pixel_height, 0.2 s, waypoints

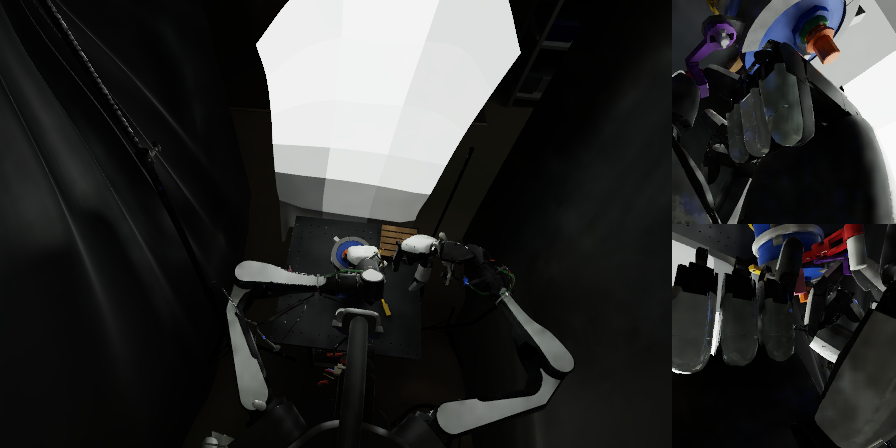R 236 1014 501, -65 55 -52, 50 -19 -84, 64, tips 35 117 71, 40 28 77, 22 74 4, 36 74 -10, 49 73 -28. L 130 1018 490, 40 91 -7, -27 19 94, 5, tips 25 -86 80, 24 -52 81, 23 -73 23, 40 -70 13, 57 -68 2. Camera 1168, 2 83 56, 100 -3 0

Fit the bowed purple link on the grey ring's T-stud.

R405276154500500500506t500499500i500501500 L370280150500500500495t500500500i500500500
